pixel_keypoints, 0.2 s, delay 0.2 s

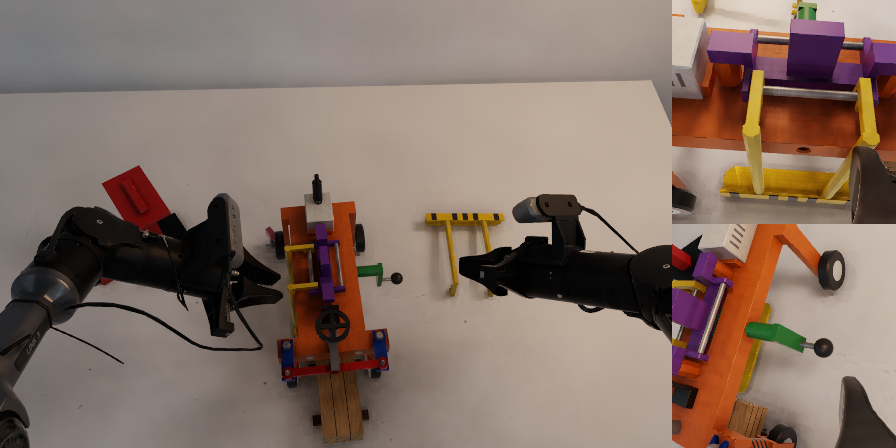R 171 50 743, -64 -3 77, 77 -1 64, 22. L -80 77 743, 77 25 59, 16 82 -55, 18. Camera 813, 0 -54 -84

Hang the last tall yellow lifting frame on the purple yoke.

R723575497640567532675567518 L312595451416611459405575462
